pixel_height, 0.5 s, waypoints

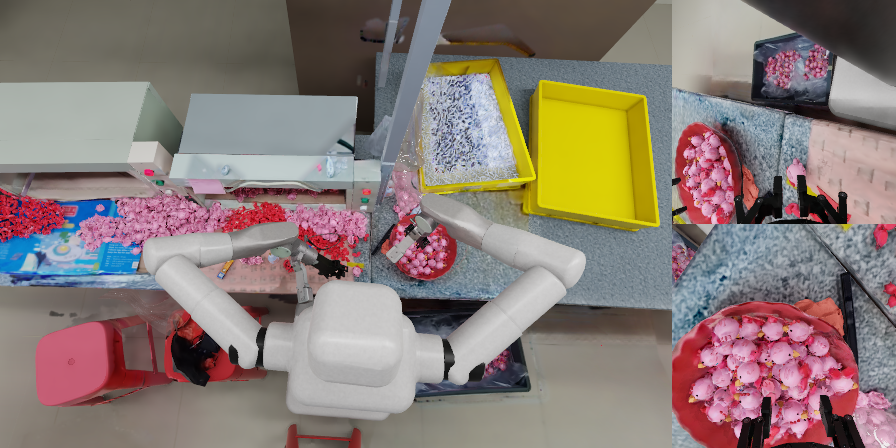R 274 1162 330, 0 100 0, -67 0 74, 46. L 19 1166 212, 66 70 -26, -75 65 -15, 14. Camera 1277, 0 95 32, 100 -1 0

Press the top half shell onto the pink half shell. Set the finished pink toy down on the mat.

R414240115500500500499 L341280055536561543499
